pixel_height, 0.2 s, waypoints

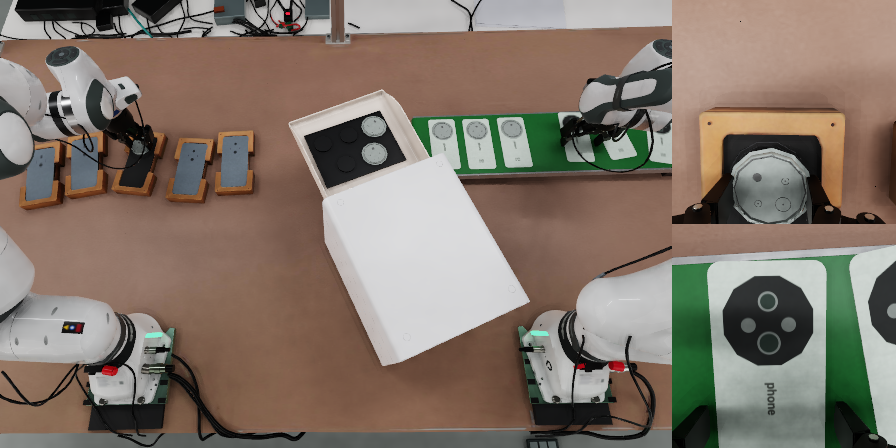R 669 998 610, 0 100 0, 100 0 -1, 89. L -590 1005 624, 0 100 0, 99 0 -11, 54. Camera 1047, -2 94 35, 100 2 0

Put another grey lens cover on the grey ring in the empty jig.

R578144049500500500491 L141145041500500500513
